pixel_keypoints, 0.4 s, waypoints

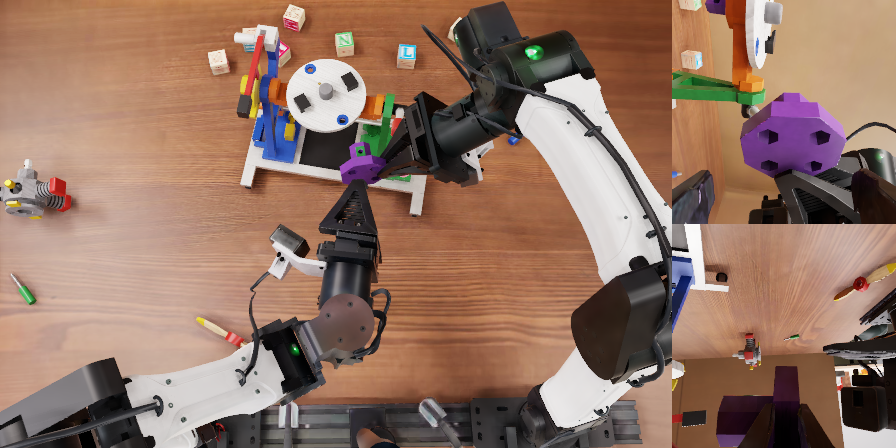R 63 -72 709, -71 35 61, 13 92 -37, 12. L 30 -28 702, 14 -93 33, -11 -35 -93, 69. Camera 886, -1 -30 -95

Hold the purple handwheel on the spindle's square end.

R631350500549405497551426503 L510611496519448493525492499
